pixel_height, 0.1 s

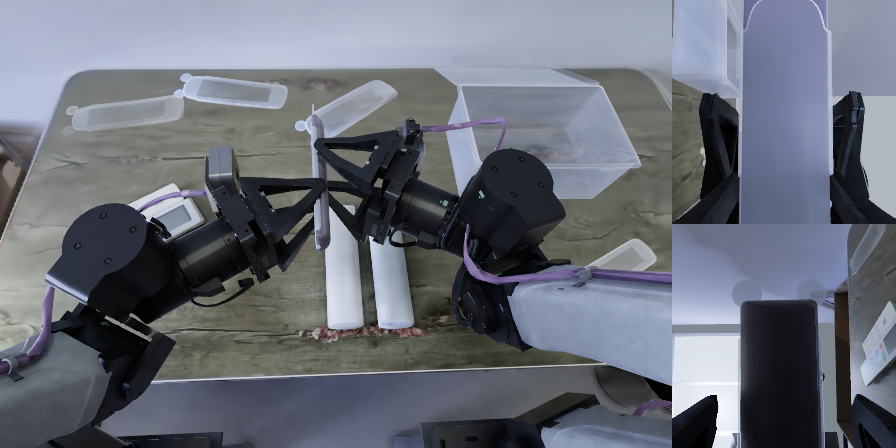R 1 349 253, -89 1 45, 1 100 -1, 70. L -13 348 212, 84 -1 54, -1 -100 0, 42. Camera 557, 3 88 47, 100 -3 0

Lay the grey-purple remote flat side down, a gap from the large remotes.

R324166210501501500499 L314201209500500500487
